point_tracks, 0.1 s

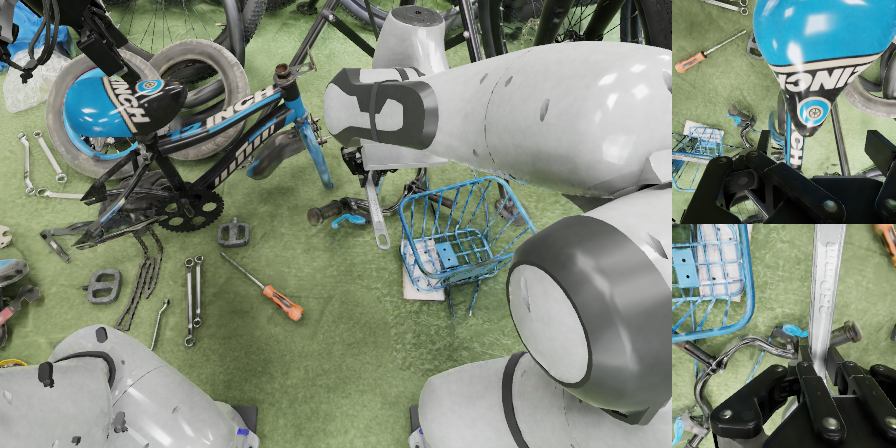R 65 -86 863, -12 54 83, -98 8 -19, 21. L -331 -258 713, 28 36 89, -41 -79 45, 89. Camera 908, 0 -54 -84
0: (382.3, 135.8, 0.763)
1: (379.6, 178.9, 0.867)
2: (359.1, 180.1, 0.859)
10: (67.8, 3.1, 0.606)
11: (122.5, 42.4, 0.737)
12: (136.4, 85.0, 0.688)

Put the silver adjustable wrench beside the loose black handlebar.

0: (385.2, 117.7, 0.808)
1: (377.9, 161.3, 0.909)
2: (368.4, 161.6, 0.906)
10: (67.8, 3.3, 0.606)
11: (122.6, 42.5, 0.737)
12: (136.5, 85.1, 0.688)
